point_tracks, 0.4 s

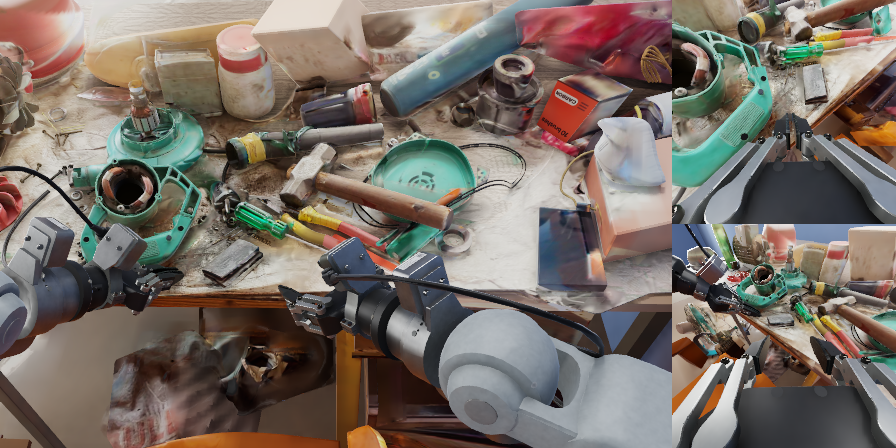R -39 64 762, -56 -17 81, 76 -50 42, 59. L -219 70 872, 44 -2 90, 80 46 -38, 5. Camera 724, 0 -64 -77
0: (363.3, 305.8, 0.665)
1: (276.9, 295.8, 0.745)
2: (328.9, 260.6, 0.778)
10: (108.6, 284.8, 0.764)
11: (182.1, 279.8, 0.867)
12: (169.0, 270.6, 0.877)

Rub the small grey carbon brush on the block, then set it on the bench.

0: (363.1, 301.6, 0.659)
1: (275.2, 291.1, 0.739)
2: (328.6, 255.2, 0.773)
10: (113.2, 283.3, 0.765)
11: (185.5, 277.7, 0.868)
12: (175.2, 270.4, 0.876)
